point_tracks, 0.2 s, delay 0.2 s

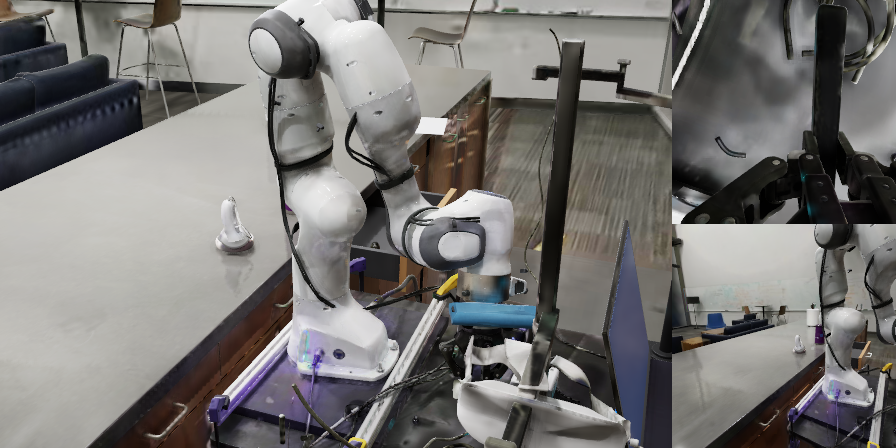R 239 291 1306, -4 99 15, -100 -5 4, 18. Camera 865, 0 -92 -39
0: (480.0, 325.6, 1.289)
1: (486.4, 393.9, 1.306)
2: (464.1, 392.7, 1.307)

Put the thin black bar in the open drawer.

0: (489.8, 280.7, 1.258)
1: (500.2, 349.2, 1.279)
2: (488.1, 349.9, 1.281)
